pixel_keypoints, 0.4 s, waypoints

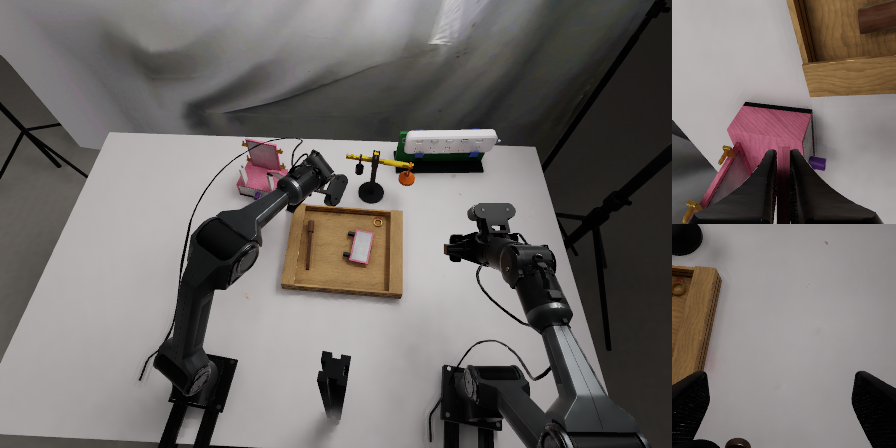R 292 42 807, -2 -9 100, 100 0 2, 84. L -98 -97 984, -27 7 96, -38 91 -17, 6. Camera 930, 0 -51 -86

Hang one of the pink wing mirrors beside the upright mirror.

R662543500610529500661529500 L476441543457437530462430528
